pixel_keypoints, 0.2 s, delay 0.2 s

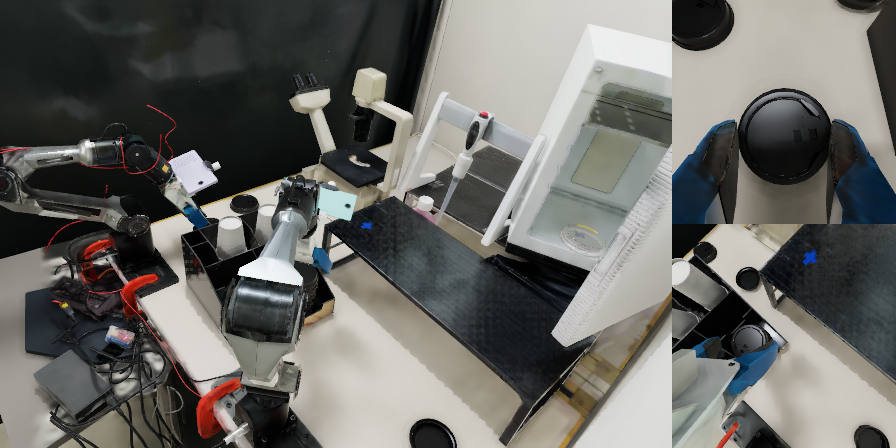R -72 85 1028, -1 38 93, 97 23 -9, 95. L -350 4 1250, 37 52 77, 54 56 -63, 76. Camera 847, 12 -79 -60

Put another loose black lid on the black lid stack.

R491570404488555433536597396 L348422438393465428385438433
